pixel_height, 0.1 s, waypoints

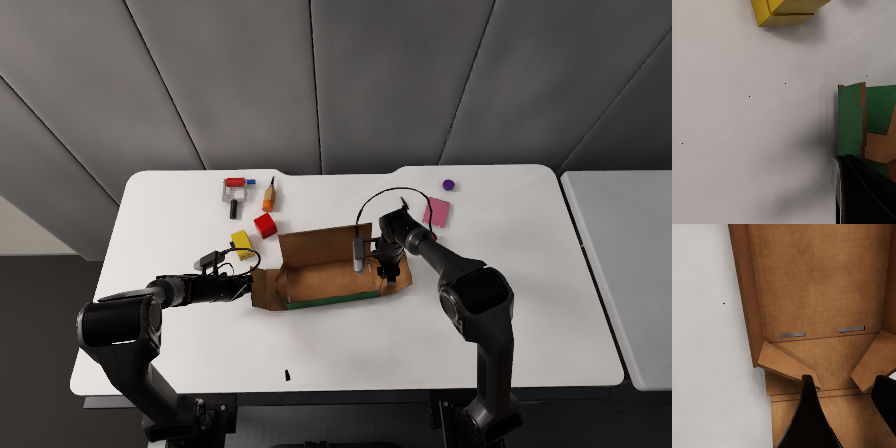R 131 964 412, -4 100 0, -3 0 100, 45. L -213 968 356, 51 79 34, 81 -58 13, 0. Camera 1025, 1 87 49, 100 -1 0

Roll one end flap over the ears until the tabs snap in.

R384267062499500500501 L255285073499500499500
